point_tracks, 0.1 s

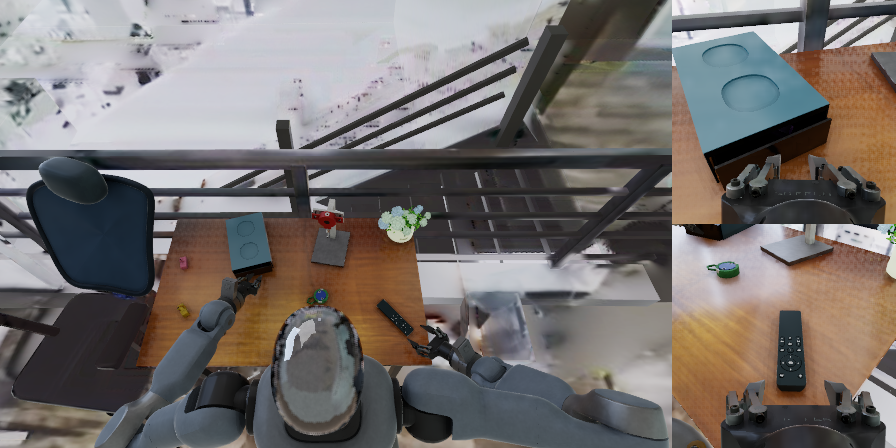R 271 373 1223, -50 -13 86, 74 -57 35, 65. L -299 196 1359, 20 -28 94, 97 20 -14, 31. Camera 1268, -1 -55 -84
0: (442.2, 348.3, 1.121)
1: (407.1, 342.0, 1.208)
2: (423.8, 325.2, 1.238)
10: (242.9, 290.1, 1.246)
11: (263.3, 277.4, 1.356)
12: (250.6, 274.4, 1.363)

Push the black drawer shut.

0: (442.2, 348.3, 1.121)
1: (407.1, 342.1, 1.208)
2: (423.9, 325.1, 1.238)
10: (242.6, 288.9, 1.249)
11: (263.0, 276.5, 1.359)
12: (250.2, 273.4, 1.366)
